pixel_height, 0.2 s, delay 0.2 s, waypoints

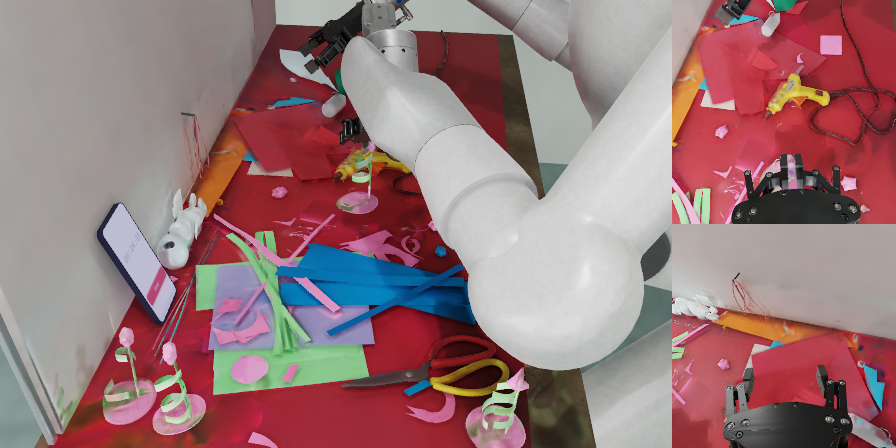R -42 483 1148, -79 59 -15, -17 3 99, 71. L 51 517 920, -5 71 70, 100 0 7, 8. Camera 661, 0 59 81, 100 0 0

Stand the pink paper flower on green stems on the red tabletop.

L371140145501500500499
